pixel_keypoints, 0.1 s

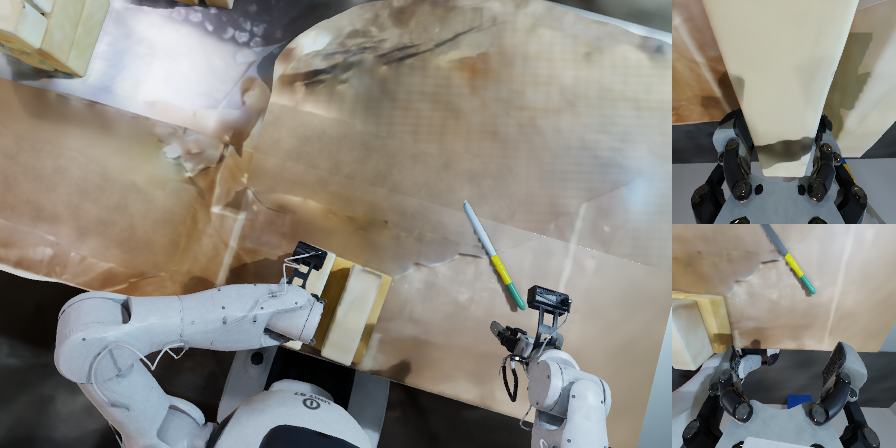R 379 222 999, 7 -18 98, 96 28 -2, 116. L -77 165 1117, 2 1 100, 93 36 -2, 82. Camera 1331, 0 -7 -100

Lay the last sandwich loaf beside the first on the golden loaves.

R703701500650646500717676500 L463622498487619498448597498
